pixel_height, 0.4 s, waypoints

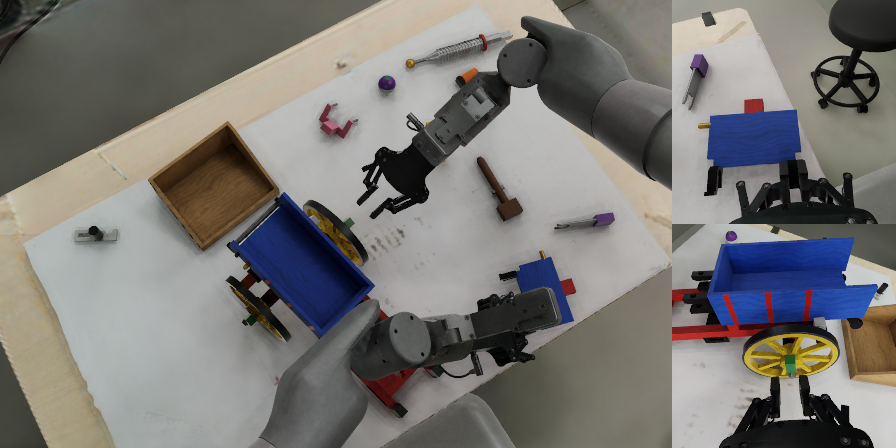R 49 944 340, -69 48 -54, -70 -26 67, 18. L 250 1000 184, 76 61 21, 25 1 -97, 8. Camera 1038, 0 95 31, 100 0 0

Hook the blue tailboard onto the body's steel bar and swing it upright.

R373200096501500500499 L525325049500500500492
